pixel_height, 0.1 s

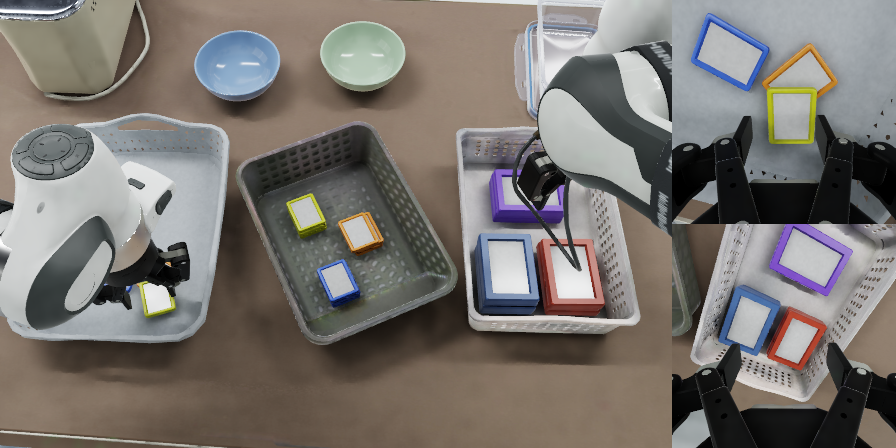R 269 688 423, 1 100 0, 91 0 40, 77. L -255 825 348, -1 100 2, 96 0 29, 56. Camera 858, -1 88 48, 100 1 0

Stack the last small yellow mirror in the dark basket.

R564191170500500500500 L155293023500500499501
